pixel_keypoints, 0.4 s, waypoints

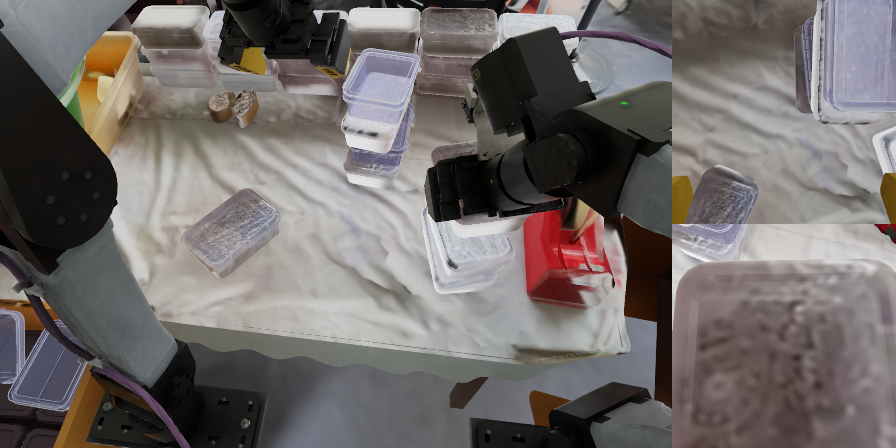R 173 -38 514, 1 5 100, 99 -13 0, 83. L -51 -200 540, 27 25 93, 94 14 -31, 93. Camera 566, -5 -58 -81

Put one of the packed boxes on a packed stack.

R684460540607475529671461534 L463155558540257536462257546
